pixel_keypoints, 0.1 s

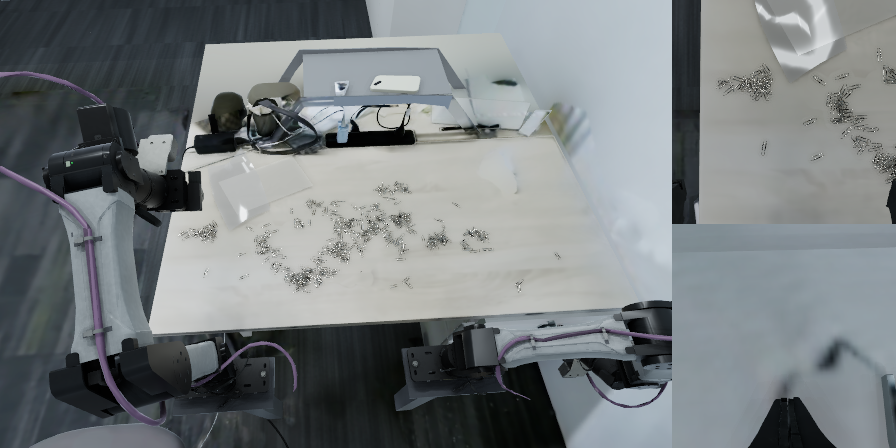R 601 281 960, -6 -27 96, -100 3 -6, 0. L -300 -50 670, -2 4 100, 100 -5 2, 90. Camera 867, 0 -52 -85

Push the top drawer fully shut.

R759682500730636496723637497 L306446500
